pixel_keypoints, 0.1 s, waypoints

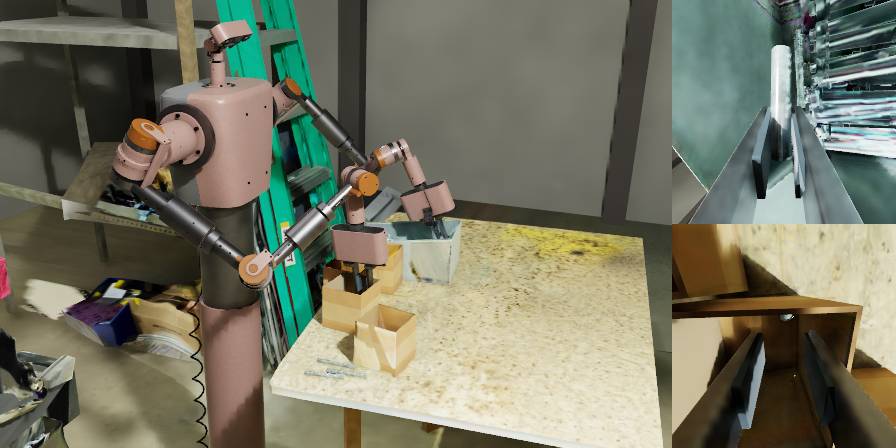R 72 158 1801, 12 93 34, 85 8 -52, 26. L 313 36 2100, 41 88 24, -83 25 50, 11. Camera 862, 0 -94 -34

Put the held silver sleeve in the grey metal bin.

R525544504523606503536610506 L590488509604541505610538508
